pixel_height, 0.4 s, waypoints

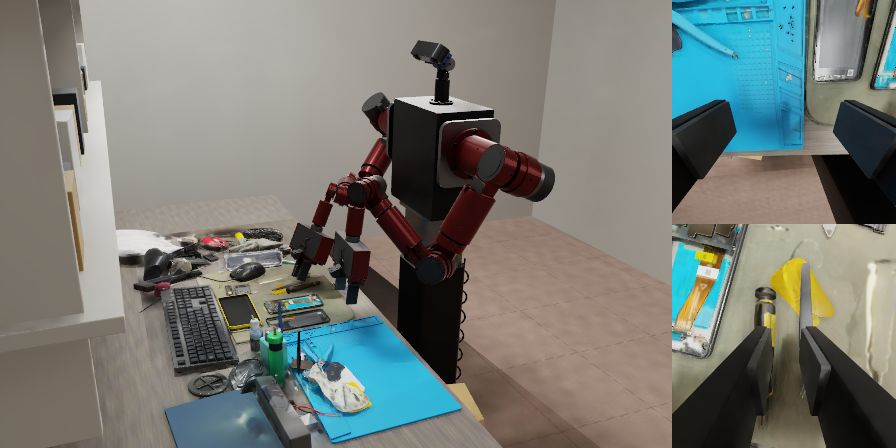R -113 813 1774, -35 90 -24, -56 0 83, 20. L 26 744 1513, -11 99 -4, -32 0 95, 78. Camera 861, 0 34 94, 100 0 0

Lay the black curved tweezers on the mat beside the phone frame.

R294273047504493495499 L346292117500500500501
